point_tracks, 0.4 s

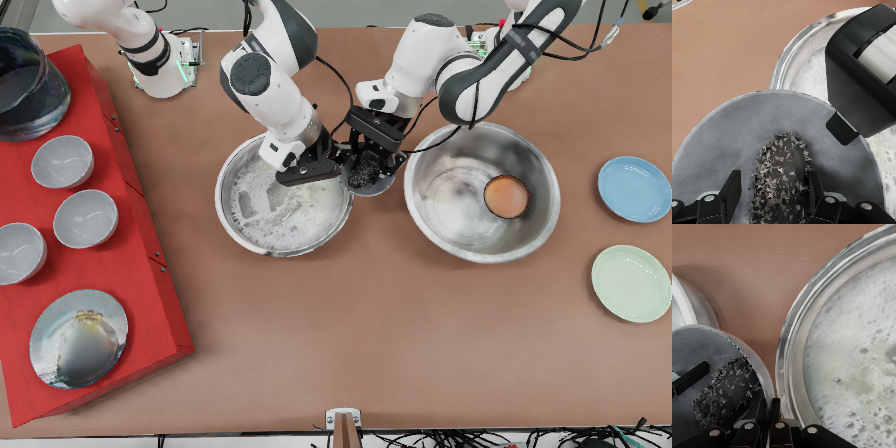R 1 -125 908, 37 29 88, -93 16 33, 6. L 68 -118 933, -31 68 67, -80 -56 20, 56. Camera 1046, -1 -33 -95
0: (314.4, 144.3, 0.802)
1: (341.5, 168.0, 0.904)
2: (331.1, 170.3, 0.912)
10: (385.4, 130.6, 0.853)
11: (352.0, 164.8, 0.941)
12: (378.7, 182.3, 0.926)

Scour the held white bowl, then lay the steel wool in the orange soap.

0: (312.8, 145.0, 0.802)
1: (339.0, 169.1, 0.904)
2: (330.7, 170.8, 0.911)
10: (385.0, 129.8, 0.856)
11: (358.4, 168.2, 0.940)
12: (371.0, 176.6, 0.932)
